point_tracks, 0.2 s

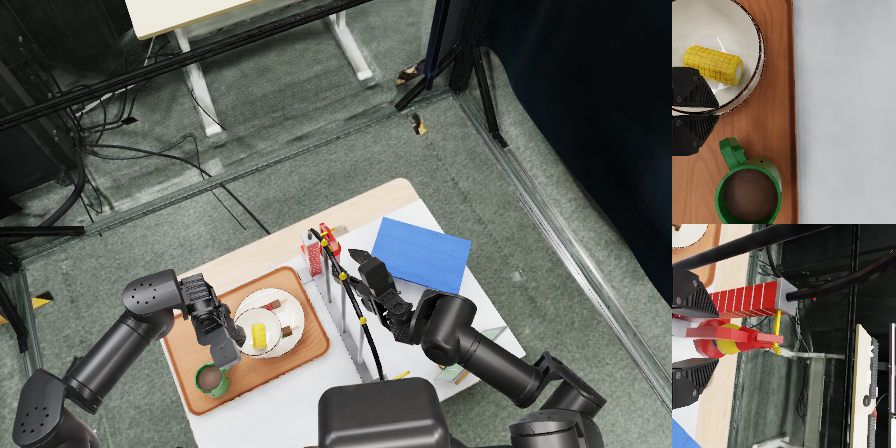R 20 85 1280, -48 -41 78, 82 -52 23, 40. L -232 274 1260, 16 45 88, -90 43 -6, 7. Camera 1359, -2 -44 -90
0: (371.8, 285.3, 1.187)
1: (334.3, 266.8, 1.273)
2: (355.0, 253.2, 1.287)
10: (217.6, 327.6, 1.154)
11: (230.5, 344.8, 1.259)
12: (241.0, 339.7, 1.261)

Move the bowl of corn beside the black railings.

0: (371.9, 285.7, 1.188)
1: (334.4, 267.5, 1.274)
2: (355.3, 253.7, 1.288)
10: (233.9, 331.8, 1.149)
11: (246.6, 348.3, 1.254)
12: (254.7, 345.2, 1.254)
